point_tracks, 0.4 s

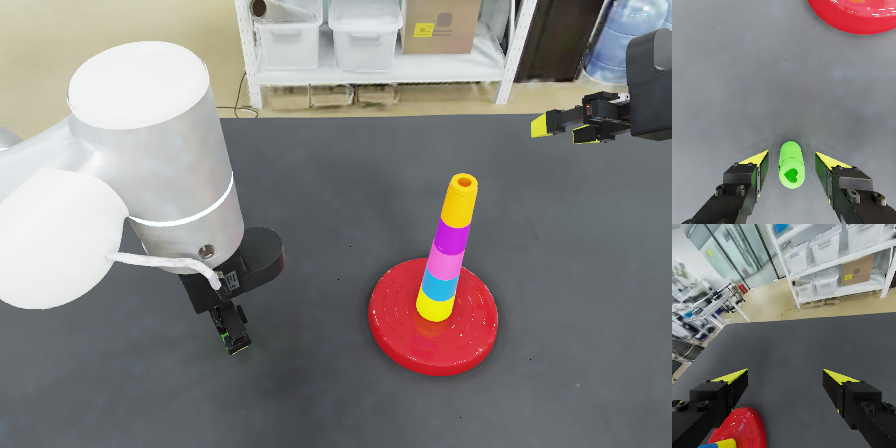R 298 -120 637, -51 5 86, 86 0 51, 85. L -138 135 624, 2 66 75, 51 64 -58, 52. Camera 592, -2 -66 -75
0: (660.8, 110.2, 0.534)
1: (536.0, 128.9, 0.610)
2: (585.5, 136.9, 0.664)
10: (208.4, 274.5, 0.534)
11: (239.9, 350.9, 0.603)
12: (218.8, 308.4, 0.644)

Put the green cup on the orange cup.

10: (209.9, 275.9, 0.538)
11: (234.5, 338.9, 0.619)
12: (225.6, 321.1, 0.636)
